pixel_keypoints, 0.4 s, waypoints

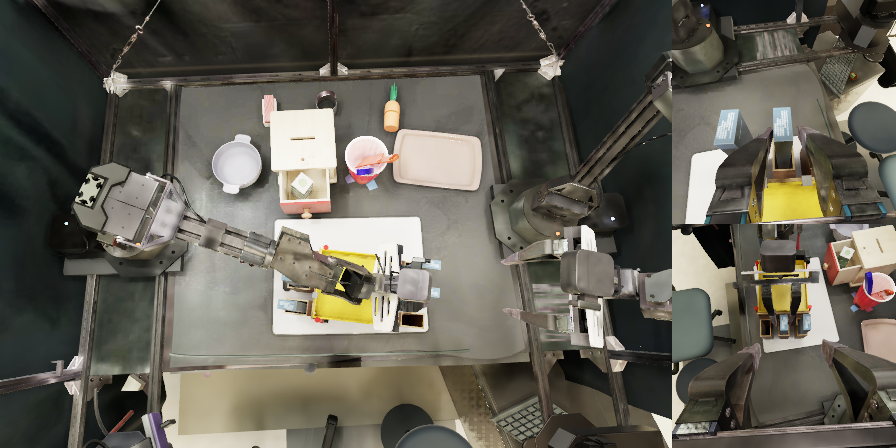R 257 91 563, -70 11 70, 9 -96 25, 64. L 167 131 727, 82 23 53, -10 96 -26, 25. Camera 925, 0 -25 -97

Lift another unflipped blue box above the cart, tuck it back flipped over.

R771593500674638499673548501 L541588511587611515587592508
